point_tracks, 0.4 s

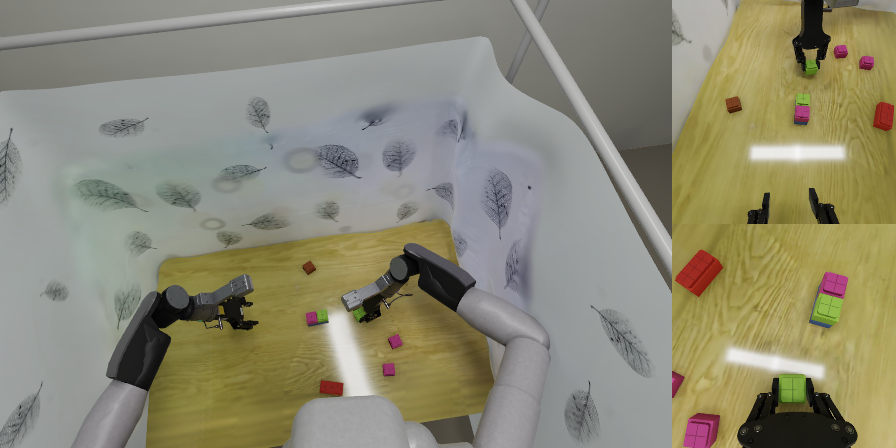R 72 267 1209, -42 62 66, -45 -77 45, 31. L -239 249 1129, 53 25 81, 32 83 -46, 50. Camera 1225, -2 -48 -88
0: (379.9, 293.0, 1.130)
1: (364.3, 321.0, 1.198)
2: (356.1, 306.1, 1.221)
10: (217.1, 310.2, 1.032)
11: (253.2, 325.3, 1.113)
12: (247.6, 302.0, 1.145)

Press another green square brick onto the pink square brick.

0: (354.0, 293.3, 1.090)
1: (334.5, 313.9, 1.170)
2: (332.7, 307.4, 1.179)
10: (217.0, 310.3, 1.032)
11: (253.1, 325.3, 1.113)
12: (247.5, 302.0, 1.145)
